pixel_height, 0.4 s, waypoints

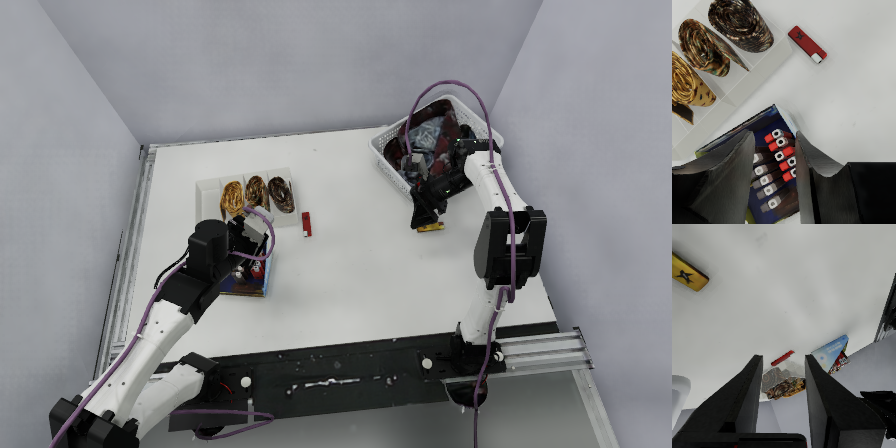R 190 848 485, -69 72 -6, -34 -39 -86, 40. L -198 787 400, 39 48 79, 82 21 -53, 31. Camera 987, -1 87 48, 100 2 0

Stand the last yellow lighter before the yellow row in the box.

R433214091557447496496 L268225244519528511499
